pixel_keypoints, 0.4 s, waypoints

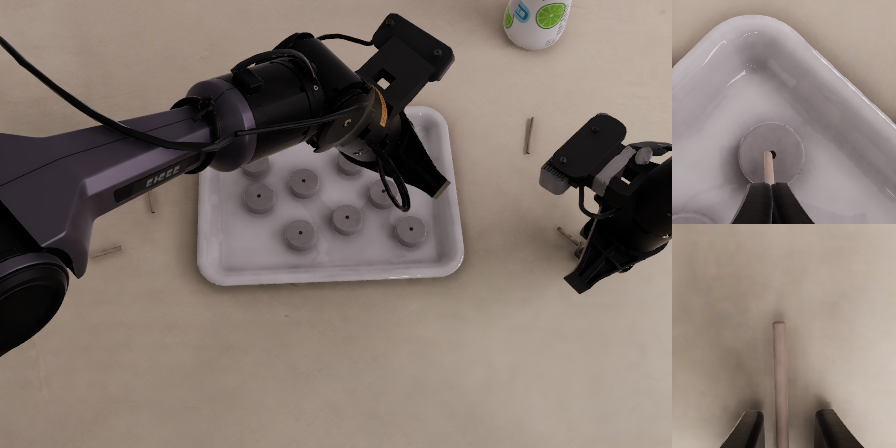R 254 23 749, -14 33 93, 71 -62 33, 16. L 54 -78 735, 31 7 95, 71 65 -28, 2. Camera 696, 3 -42 -91

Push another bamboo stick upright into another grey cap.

R816473506743553506762523504 L519352512561395511548379509
